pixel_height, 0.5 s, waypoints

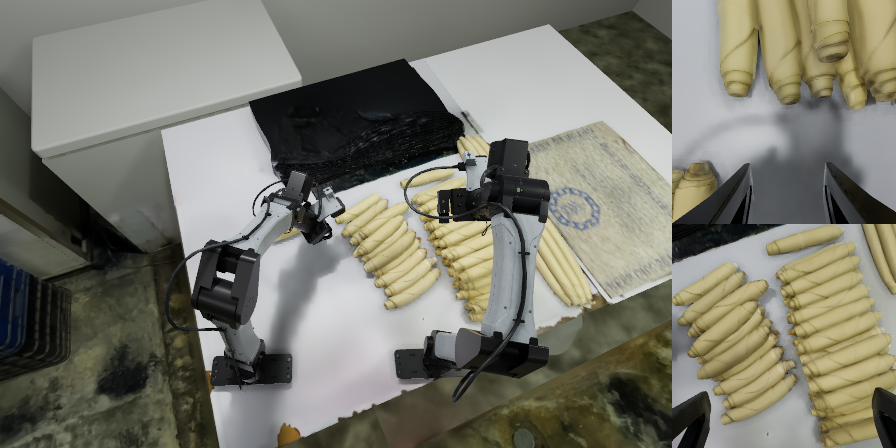R 279 674 419, -4 88 47, 100 0 7, 98. L -31 891 480, 45 87 22, 52 -5 -85, 44. Camera 985, 0 87 49, 100 0 0

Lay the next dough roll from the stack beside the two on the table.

R462207311 L347233079507487499499
